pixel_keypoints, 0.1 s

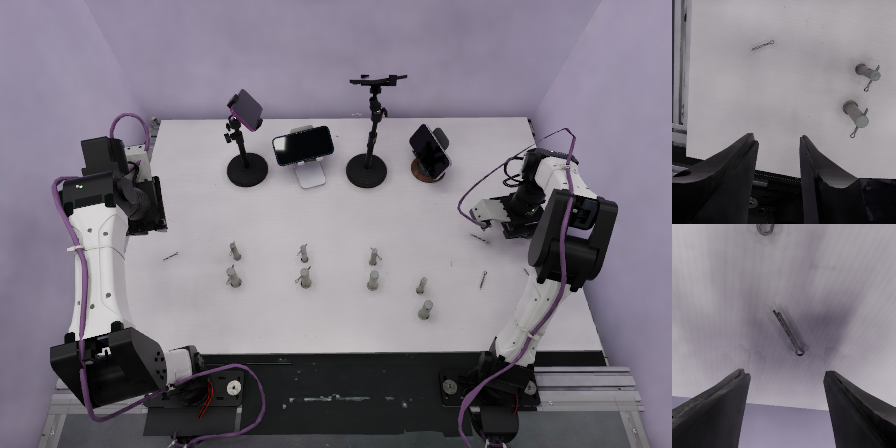R 461 4 1079, 1 52 85, -20 -84 51, 54. L -360 3 863, -11 4 99, 98 -18 11, 30. Camera 960, 0 -52 -85

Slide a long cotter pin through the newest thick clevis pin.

R703463503691525500677485504 L298499500333499500304506500
